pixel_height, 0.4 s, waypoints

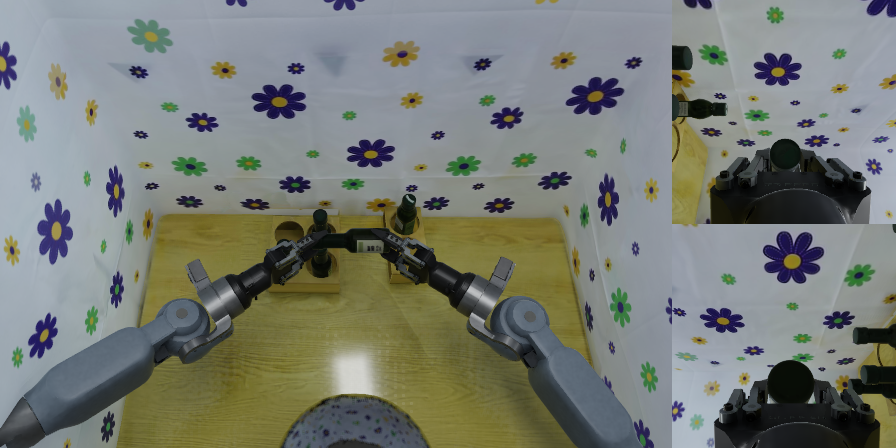R 63 904 484, -82 0 57, 0 100 0, 46. L -37 904 485, 81 0 58, 0 -100 0, 31. Camera 1182, -1 87 50, 100 1 0

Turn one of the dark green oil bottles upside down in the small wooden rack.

R376239277500500500456 L322239279500501500534
